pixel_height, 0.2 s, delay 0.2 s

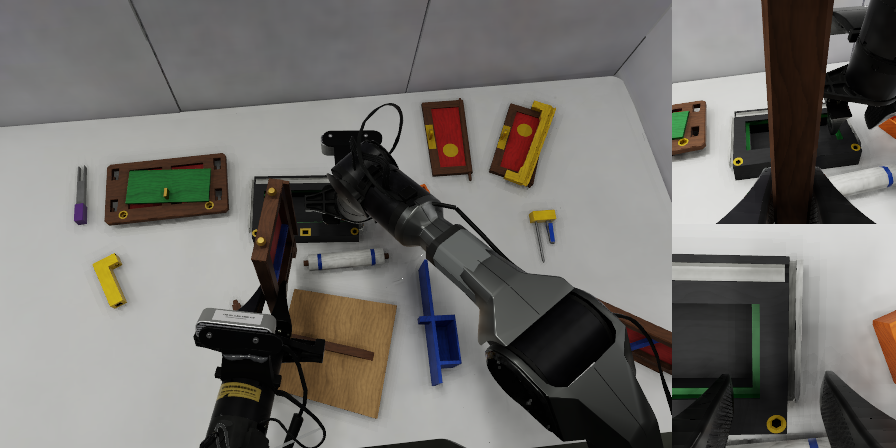R 32 705 307, -1 97 23, 100 0 3, 46. L -73 602 152, 12 38 92, 99 0 -13, 16. Camera 760, 0 93 37, 100 -1 0

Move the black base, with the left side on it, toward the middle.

R354206060502501500501 L270292161503499501484
